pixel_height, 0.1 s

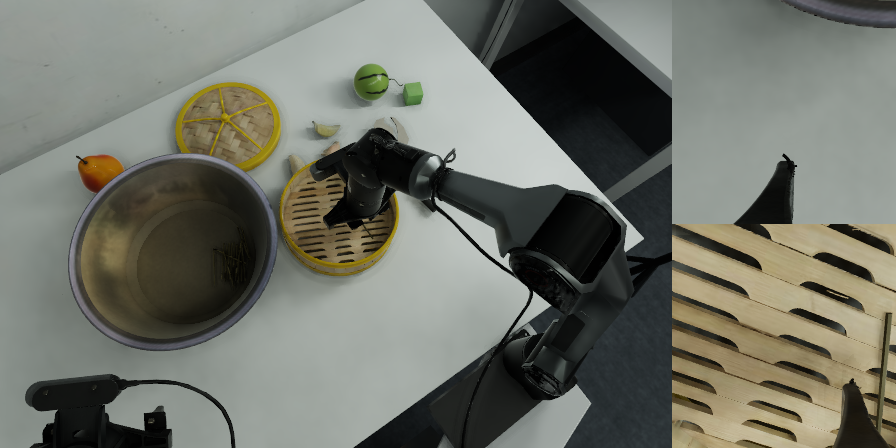R 51 722 283, 0 100 -1, 85 0 53, 26. L -261 596 -41, -13 94 33, 99 10 9, 77. Camera 783, 1 94 35, 100 -1 0

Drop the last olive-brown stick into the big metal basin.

R362218052500499499501 L124420187500500500501
